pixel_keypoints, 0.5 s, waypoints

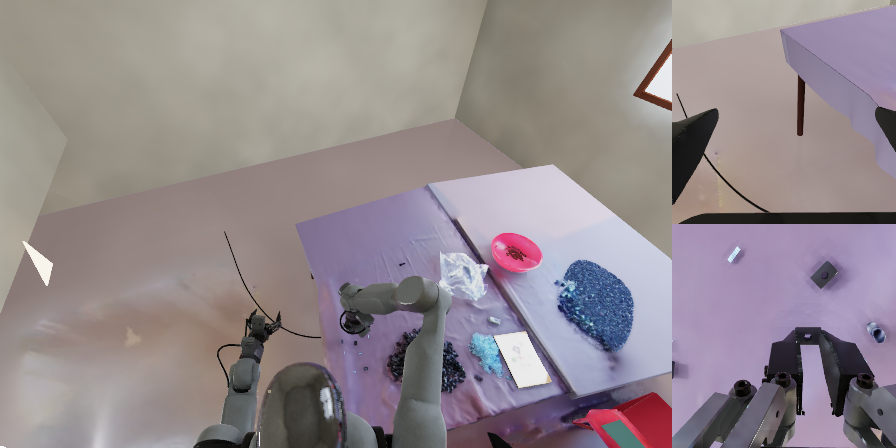R 74 473 1344, 2 68 73, -76 48 -43, 15. L -283 360 1282, 9 -50 86, 100 7 -7, 98. Camera 1348, -2 -68 -73

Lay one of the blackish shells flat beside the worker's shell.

R520622531520639529519644530
